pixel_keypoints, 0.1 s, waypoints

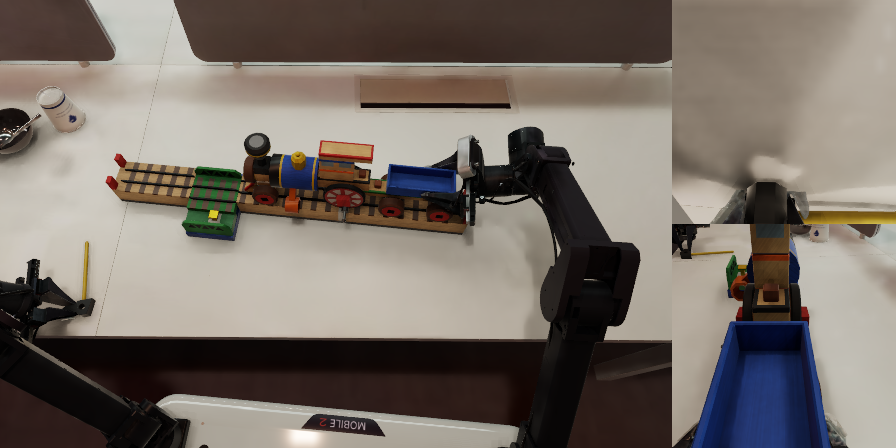R 177 -78 862, -96 1 28, 12 -89 43, 52. L -516 166 882, 49 31 82, -21 -87 46, 17. Camera 878, 0 -44 -90

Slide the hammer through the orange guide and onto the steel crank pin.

R659436500592450511593429490 L159602459228613459227628468
